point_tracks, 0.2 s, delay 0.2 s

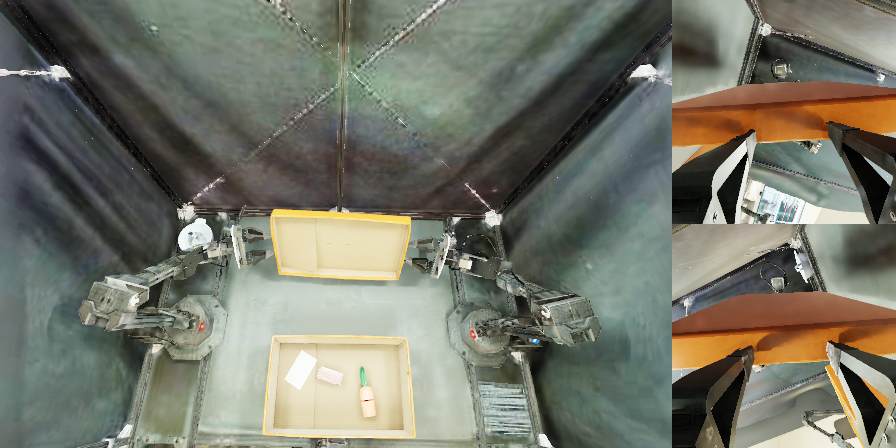R 226 87 1015, -96 -20 20, -1 75 66, 61. L -204 64 1018, 97 -13 19, 3 -75 -66, 60. Camera 1136, 1 -45 -90
0: (448.4, 260.4, 0.991)
1: (410.8, 242.8, 0.989)
2: (406.7, 260.8, 1.042)
10: (230.8, 250.3, 0.995)
11: (269.2, 235.3, 0.992)
12: (271.9, 253.6, 1.045)

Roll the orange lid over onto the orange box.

0: (445.2, 246.3, 1.005)
1: (409.7, 244.9, 0.962)
2: (404.0, 253.4, 1.037)
10: (233.0, 238.2, 0.995)
11: (269.1, 239.4, 0.951)
12: (274.2, 246.9, 1.027)
